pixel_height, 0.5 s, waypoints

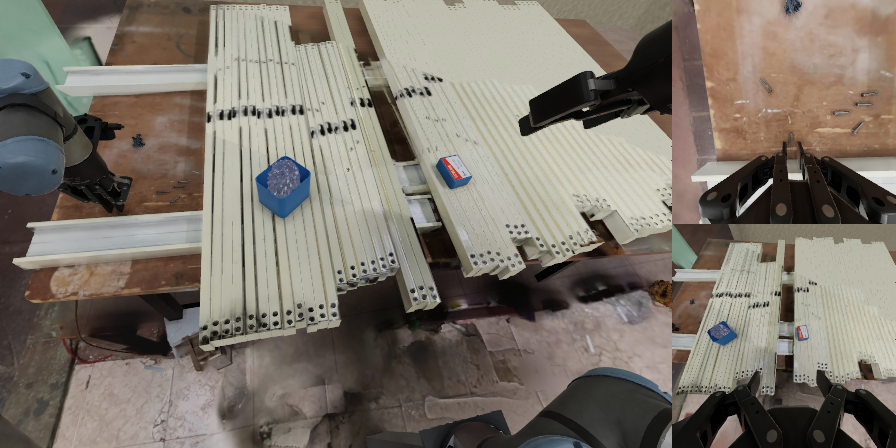R 289 239 310, -8 89 45, 98 -2 22, 87. L -429 629 412, 0 100 0, 100 0 10, 19. Camera 657, 9 84 53, 99 -10 0

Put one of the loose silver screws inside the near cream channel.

L117208016500507500501
